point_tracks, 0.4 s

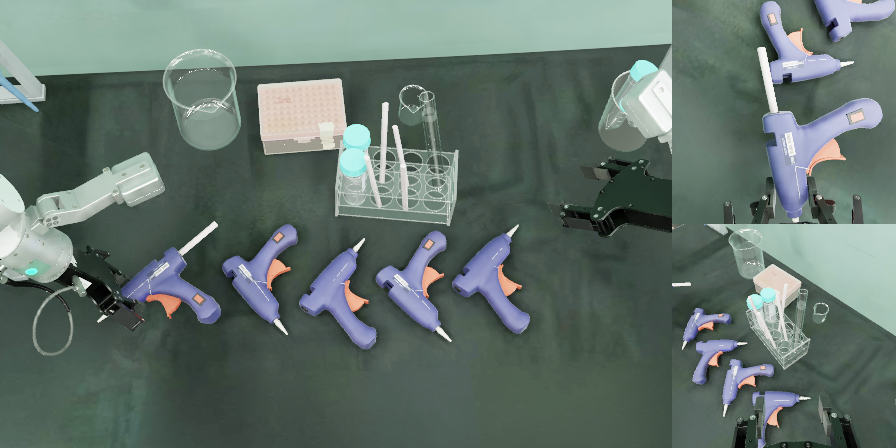R 250 -35 932, -57 -17 80, 66 -68 33, 51. L -245 83 1059, 39 36 84, 52 67 -53, 31. Camera 1071, 0 -44 -90
0: (681.0, 208.3, 0.835)
1: (558.7, 213.4, 0.920)
2: (598.2, 167.3, 0.943)
10: (61.0, 261.1, 0.958)
11: (136.4, 310.1, 1.046)
12: (119.0, 279.5, 1.073)

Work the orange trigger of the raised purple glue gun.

0: (681.2, 208.1, 0.835)
1: (559.1, 212.9, 0.920)
2: (598.3, 167.2, 0.943)
10: (47.2, 257.6, 0.979)
11: (105.2, 301.8, 1.079)
12: (96.7, 291.1, 1.088)
